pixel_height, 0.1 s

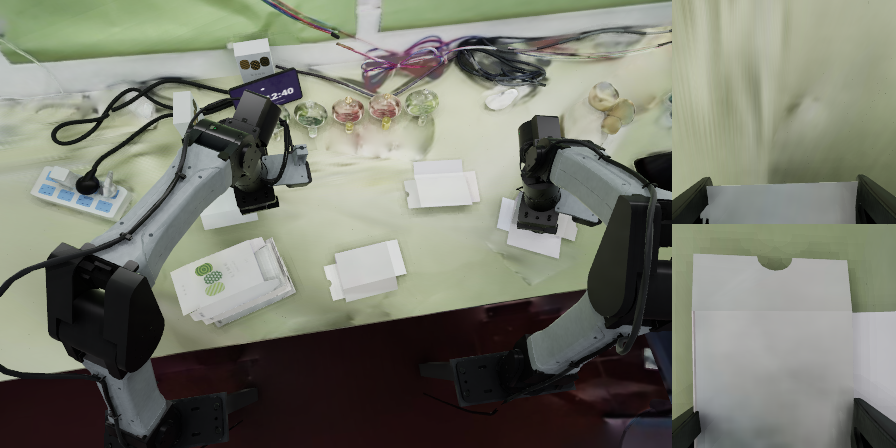R 413 788 284, 44 90 -4, -29 10 -95, 68. L -143 728 317, 0 98 20, 23 20 -95, 68. Camera 809, 0 95 32, 100 0 0

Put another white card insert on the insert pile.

R543214021500500500498 L284181082506507498498
